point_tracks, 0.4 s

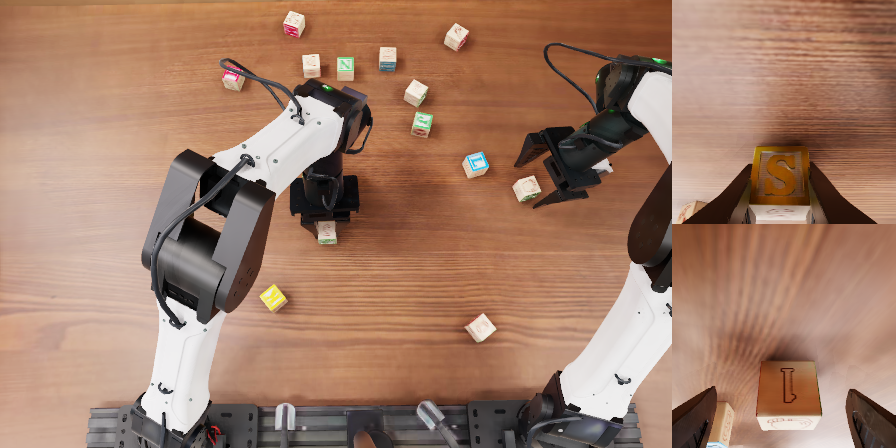R 321 -67 816, -39 40 83, 29 91 -30, 74. L -15 10 802, 4 62 79, 100 -4 -2, 29. Camera 787, -1 -30 -95
0: (589.6, 144.8, 0.716)
1: (519.0, 159.0, 0.830)
2: (542.3, 209.1, 0.802)
10: (322.4, 179.5, 0.708)
11: (342.1, 229.6, 0.801)
12: (312.0, 230.8, 0.802)

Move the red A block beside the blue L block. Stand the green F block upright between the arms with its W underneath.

0: (588.6, 145.5, 0.719)
1: (517.9, 159.8, 0.832)
2: (541.5, 209.9, 0.804)
10: (319.8, 182.5, 0.711)
11: (329.1, 233.2, 0.805)
12: (316.8, 233.6, 0.805)
